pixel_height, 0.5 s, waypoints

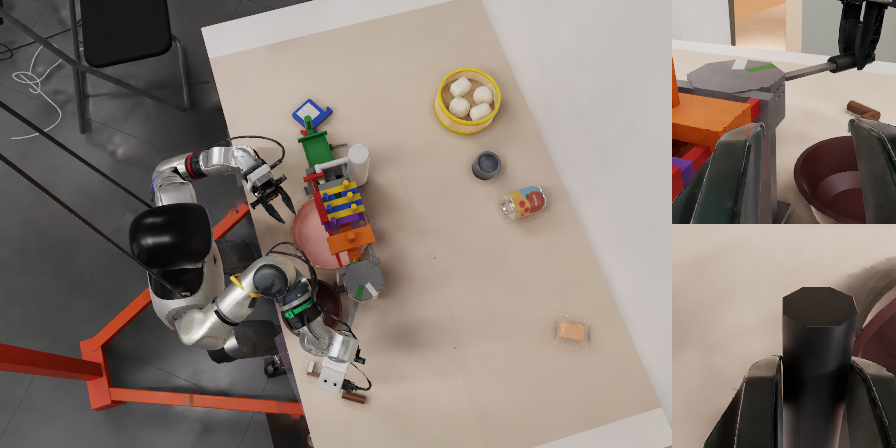R 15 1287 131, 3 99 12, -95 -1 30, 18. L -110 1219 408, 60 -5 -79, -80 0 -61, 27. Camera 1413, 0 95 30, 100 0 0

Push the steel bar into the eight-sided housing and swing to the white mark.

R345339127501500500482 L286215193500500500499
